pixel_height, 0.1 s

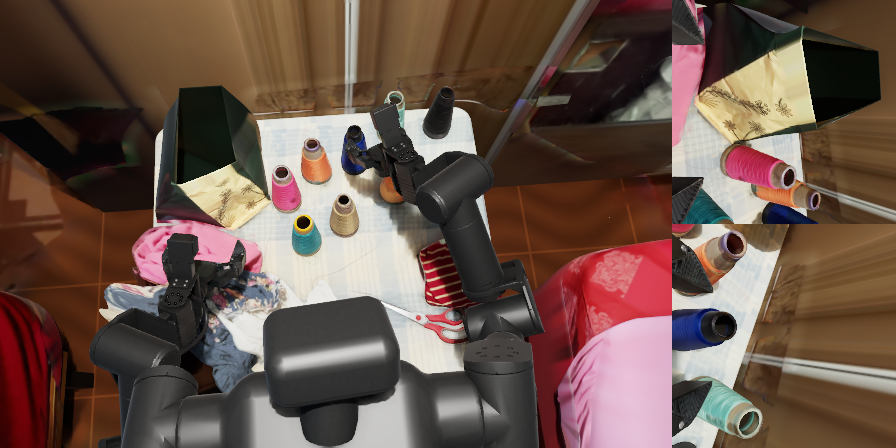R 60 1121 555, -31 68 67, 91 -1 42, 79. L -266 1100 318, 7 62 78, 100 0 -9, 108. Camera 1331, -1 95 30, 100 1 0

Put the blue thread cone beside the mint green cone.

R361135211499497500501
